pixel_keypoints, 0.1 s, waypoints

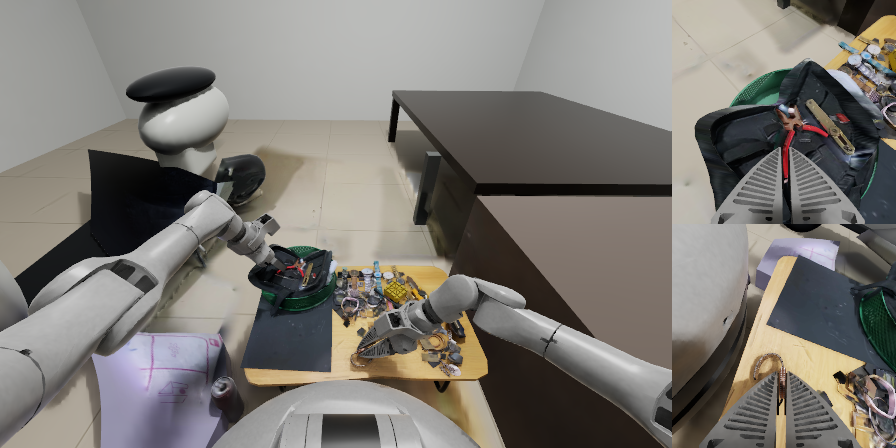R 74 345 739, -58 61 54, -24 -76 60, 8. L -182 144 907, 33 50 80, 73 41 -55, 7. Base. Camera 738, 1 -81 -58

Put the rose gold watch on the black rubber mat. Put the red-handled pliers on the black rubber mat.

R556663499528693504526682497 L427541500448566503445562497 B499500500
